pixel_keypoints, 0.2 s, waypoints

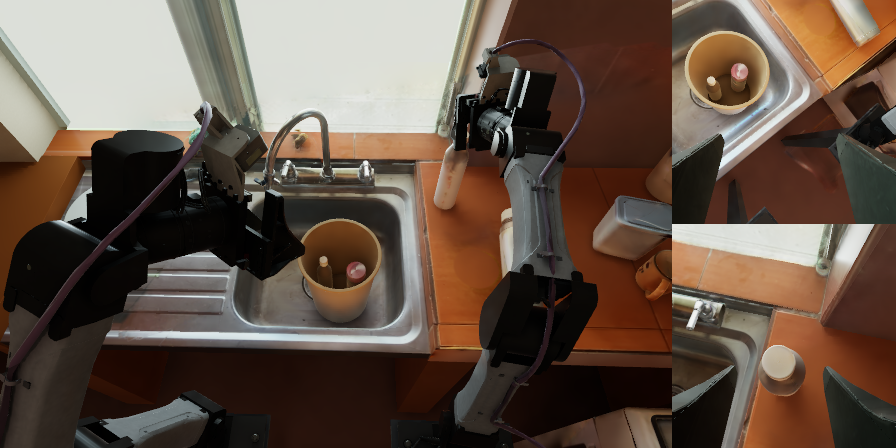R 265 -187 805, -15 -46 87, 98 -15 8, 64. L -80 13 536, 67 -18 72, 73 37 -57, 84. Camera 872, -2 -56 -83

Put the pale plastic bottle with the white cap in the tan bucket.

R656393531606370526648361527 L357545501468539497416492503
